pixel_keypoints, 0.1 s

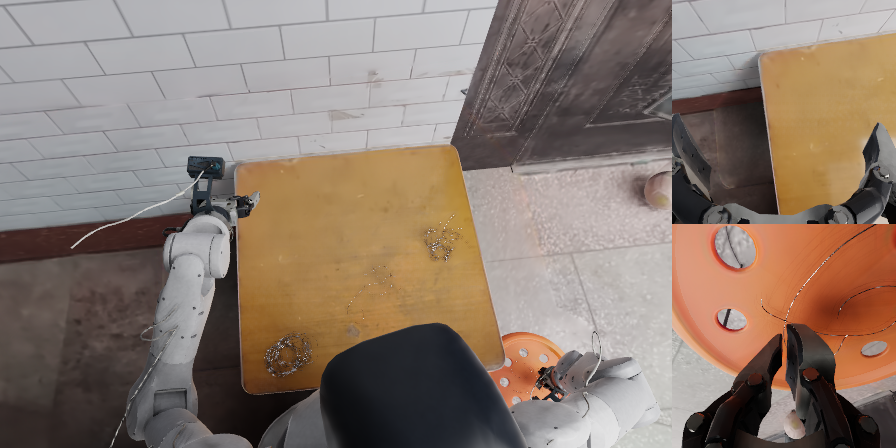R 614 469 1446, 2 41 91, -69 -65 30, 1. L -232 -69 1064, 4 -51 86, 100 2 -3, 126. Camera 1300, -2 -40 -91

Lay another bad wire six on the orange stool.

R723731504708741504705736503 L380494500428454500360452500
